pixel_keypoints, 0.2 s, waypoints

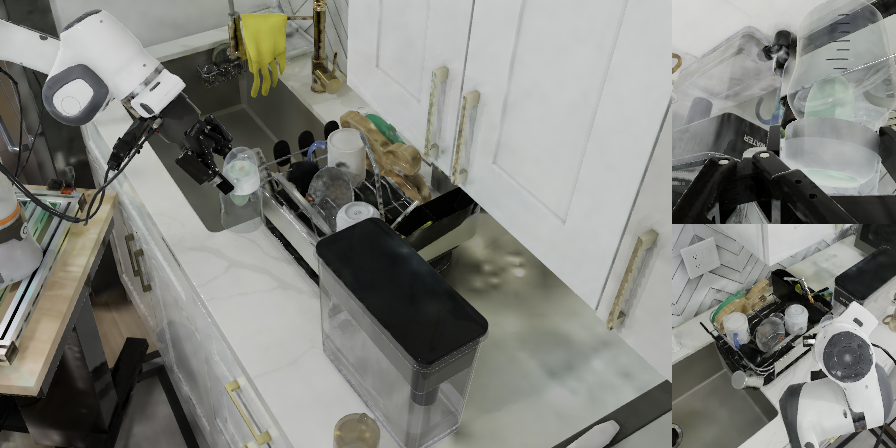R -171 -77 1308, 64 68 36, 16 -57 80, 64. Camera 1106, 1 -73 -68

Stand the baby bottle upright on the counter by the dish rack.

R354417532401499541408478516
